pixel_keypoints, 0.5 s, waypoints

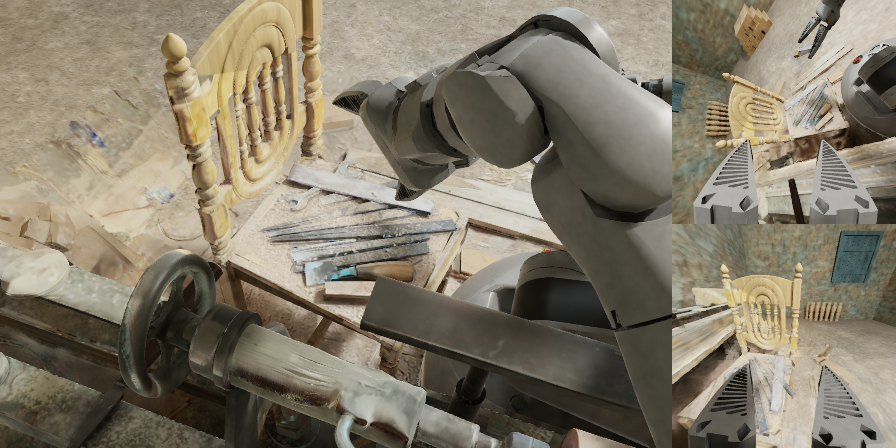R 290 -214 1085, -86 -3 50, 37 -72 59, 119. L 43 -89 688, -23 -1 97, 55 82 14, 119. Camera 981, 0 -64 -77

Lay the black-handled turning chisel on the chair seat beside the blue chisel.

L585332509547453490530276516
